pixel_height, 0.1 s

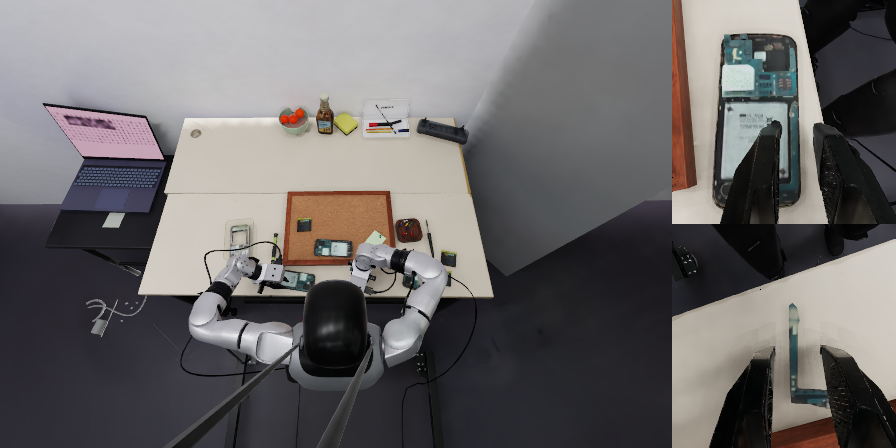R 69 975 261, -7 97 -22, -95 1 31, 27. L -175 955 247, 65 75 -12, -17 -2 -99, 18. Camera 1002, -1 90 44, 100 1 0

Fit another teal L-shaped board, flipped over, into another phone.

R359282013501501499502 L285284046500500500501
